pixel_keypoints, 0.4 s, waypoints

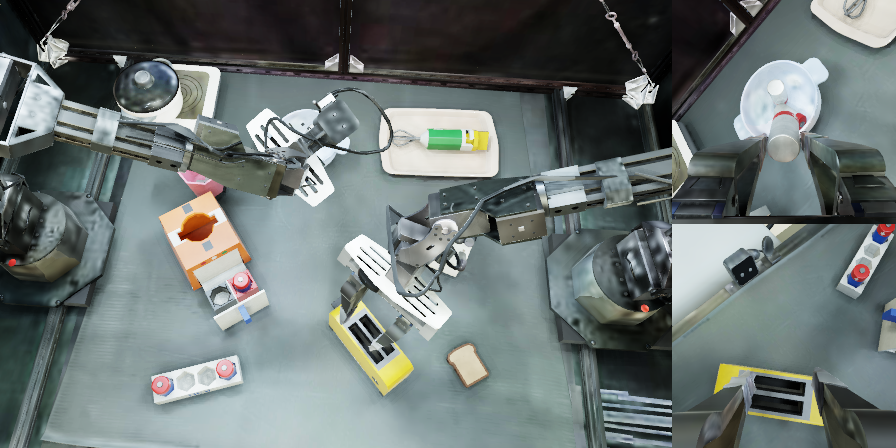R 32 143 719, -37 69 63, -72 -64 28, 42. L -59 -118 864, 13 -28 95, 64 76 14, 26. Camera 877, 2 -41 -91

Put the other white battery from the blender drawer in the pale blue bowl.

R563575500542685499506633501 L466382537481355524471344526
